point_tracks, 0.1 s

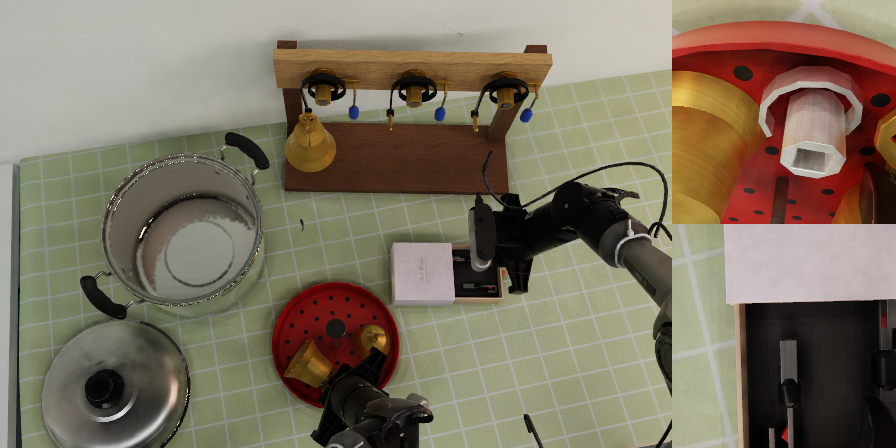R 227 47 991, -34 31 89, 1 -94 33, 14. L -3 228 941, -31 -2 95, -58 79 -17, 11. Camera 987, 0 -34 -94
0: (535.0, 231.8, 0.885)
1: (487.1, 266.1, 0.986)
2: (485.6, 244.7, 0.997)
10: (363.0, 407.2, 0.826)
11: (327.7, 392.6, 0.938)
12: (340.3, 374.6, 0.943)

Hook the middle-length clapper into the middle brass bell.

0: (532.2, 233.4, 0.890)
1: (485.4, 268.8, 0.990)
2: (483.6, 247.8, 1.002)
10: (361.5, 408.0, 0.828)
11: (329.1, 389.6, 0.941)
12: (337.5, 378.1, 0.944)
